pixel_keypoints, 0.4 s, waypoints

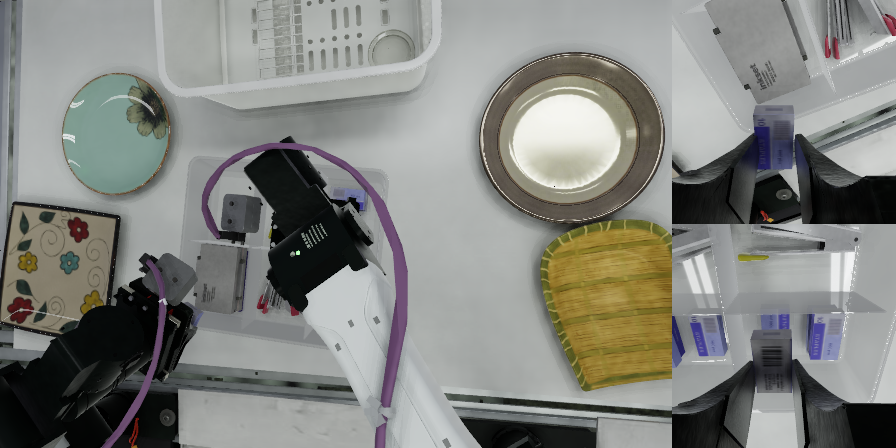R -2 10 640, -17 -2 99, 10 -99 0, 28. L -206 131 635, 37 -31 88, 85 49 -18, 27. Camera 707, -20 -2 -98

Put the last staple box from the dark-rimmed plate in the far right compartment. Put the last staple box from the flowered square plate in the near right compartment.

R522513579504529565506491566 L276726500357658502335636499
